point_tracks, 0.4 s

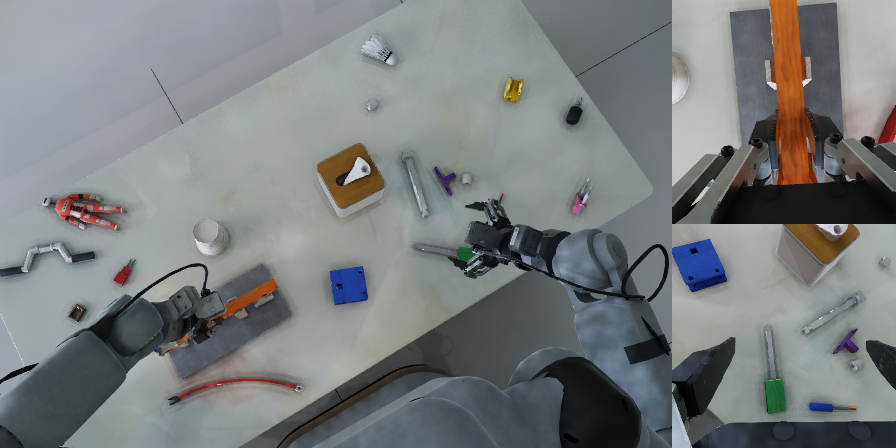R 230 16 1206, -48 -15 87, 30 -95 0, 100. L -237 184 1270, 25 9 96, 50 84 -21, 20. Camera 1365, 0 -24 -97
0: (501.6, 243.2, 1.102)
1: (447.6, 262.5, 1.206)
2: (466.8, 202.0, 1.206)
10: (188.7, 319.4, 1.155)
11: (222.1, 324.7, 1.266)
12: (212.8, 307.3, 1.274)

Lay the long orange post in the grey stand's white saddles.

0: (501.5, 243.3, 1.102)
1: (447.5, 262.6, 1.206)
2: (466.7, 202.1, 1.206)
10: (187.4, 321.1, 1.159)
11: (218.9, 321.7, 1.272)
12: (214.3, 313.0, 1.276)
